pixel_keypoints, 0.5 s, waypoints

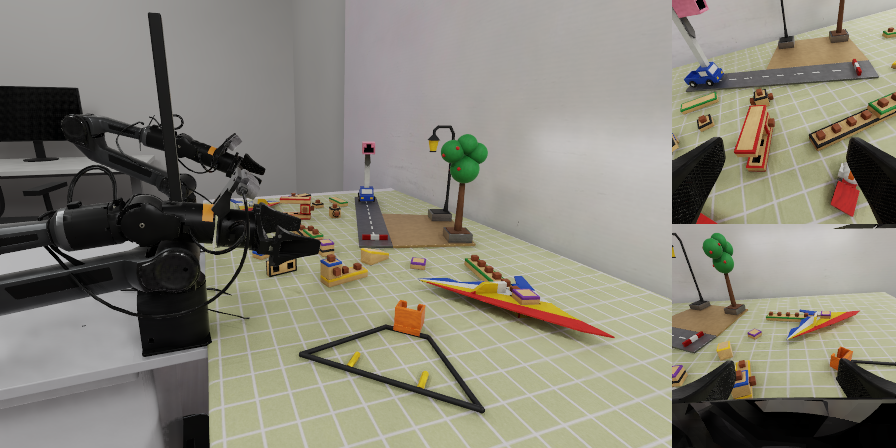R -55 15 595, 91 9 39, 35 31 -88, 100. L -223 -140 1078, 90 36 24, 6 44 -90, 93. Camera 319, 1 -96 -28

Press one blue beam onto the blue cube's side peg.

L409405437438449397457427391
